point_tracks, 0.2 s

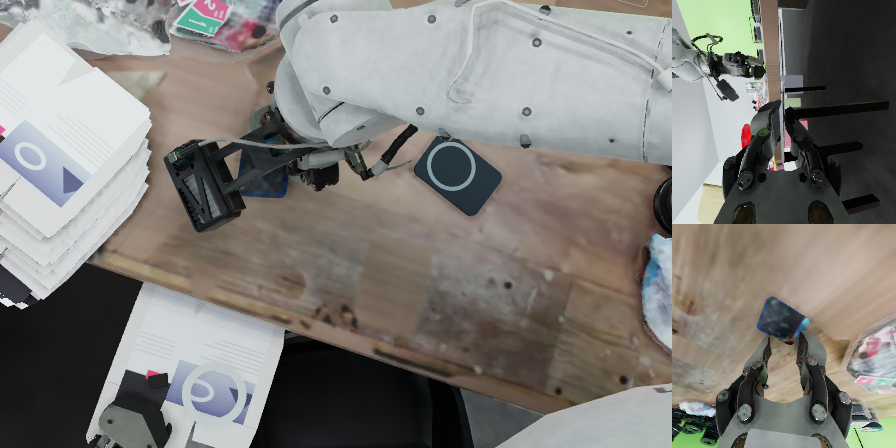R -43 -66 842, -23 19 96, -43 -90 7, 36. L -170 170 821, 51 -79 35, -19 30 94, 1. Camera 834, 15 -14 -98
0: (316.8, 111.9, 0.727)
1: (302.5, 179.4, 0.840)
2: (275.9, 124.4, 0.844)
10: (61.7, 538.0, 0.778)
11: (144.4, 416.7, 0.831)
12: (144.2, 414.2, 0.811)

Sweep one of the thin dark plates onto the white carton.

0: (306.4, 129.1, 0.725)
1: (293.4, 195.2, 0.837)
2: (266.4, 139.8, 0.841)
10: (61.7, 537.9, 0.778)
11: (144.3, 416.6, 0.830)
12: (144.2, 414.2, 0.811)
